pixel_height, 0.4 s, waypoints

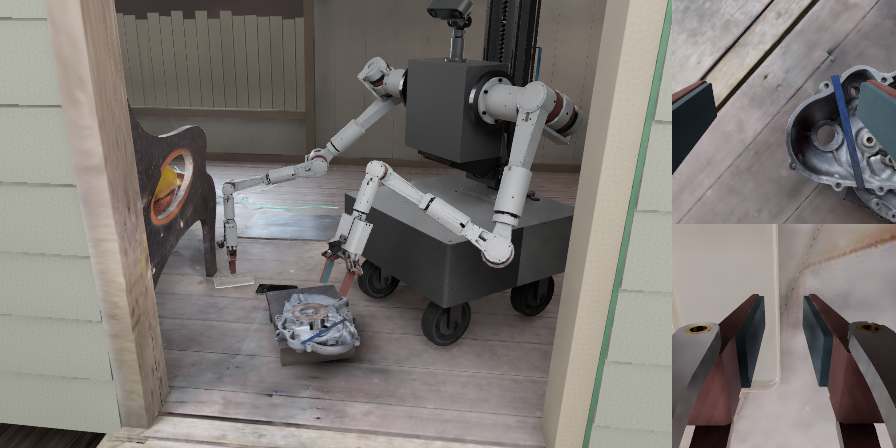R -402 961 2129, 0 100 -1, -28 1 96, 23. L -9 671 1360, -34 91 -23, -57 0 82, 77. Base. Camera 1000, 0 34 94, 100 0 0

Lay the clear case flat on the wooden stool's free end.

R233274016500499500501 L332289329500500500501 B500500500
